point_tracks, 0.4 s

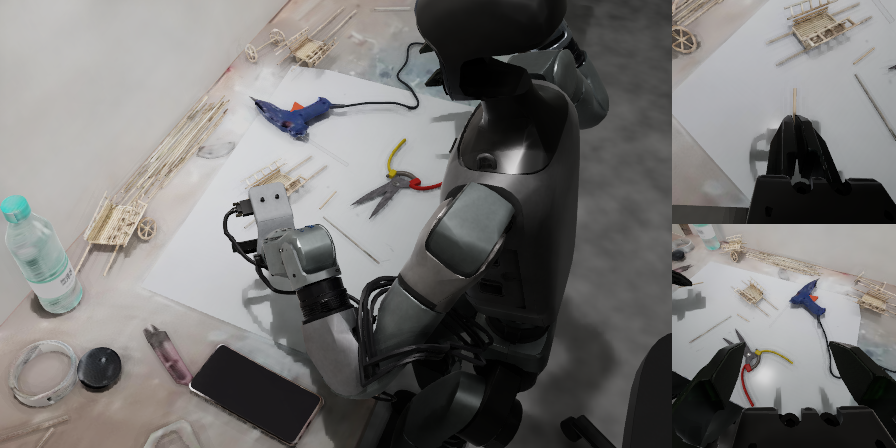R 149 -254 1097, -82 39 42, 0 -74 68, 82. L -93 35 1004, -20 -1 98, 96 -21 19, 2. Camera 847, 1 -65 -76
0: (497.7, 26.7, 1.046)
1: (432.1, 84.4, 1.063)
2: (426.0, 47.4, 1.131)
10: (282.5, 252.1, 0.887)
11: (279.9, 246.5, 1.006)
12: (265.1, 249.8, 1.002)

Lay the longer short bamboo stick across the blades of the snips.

0: (497.7, 26.7, 1.046)
1: (432.1, 84.4, 1.062)
2: (426.0, 47.4, 1.131)
10: (308.6, 214.3, 0.928)
11: (309.2, 200.5, 1.046)
12: (296.2, 202.1, 1.044)
